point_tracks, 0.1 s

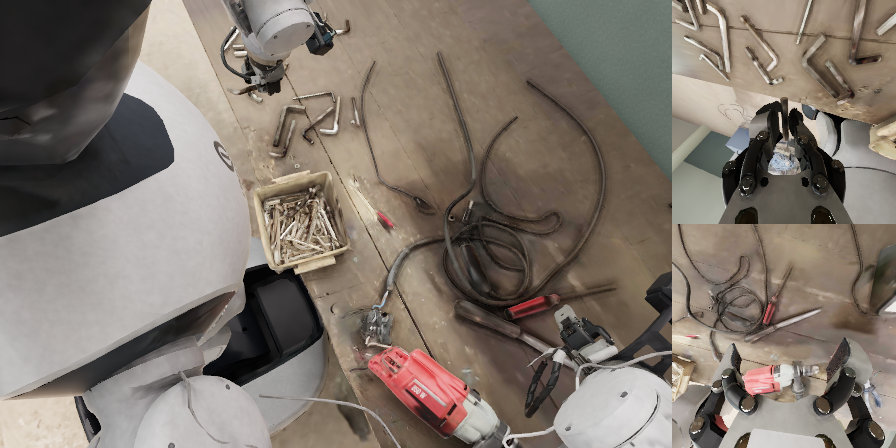R 331 155 536, 44 -7 90, 65 72 -26, 120. L -137 -262 801, -22 9 97, 44 90 2, 9. Camera 775, 0 -33 -94
0: (616.1, 388.0, 0.428)
1: (558.2, 304.9, 0.554)
2: (649.0, 394.2, 0.518)
10: (266.3, 52.5, 0.684)
11: (265.7, 90.3, 0.801)
12: (258.8, 76.2, 0.801)

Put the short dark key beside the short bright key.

10: (261.1, 42.7, 0.691)
11: (259.6, 77.5, 0.808)
12: (255.0, 67.7, 0.807)
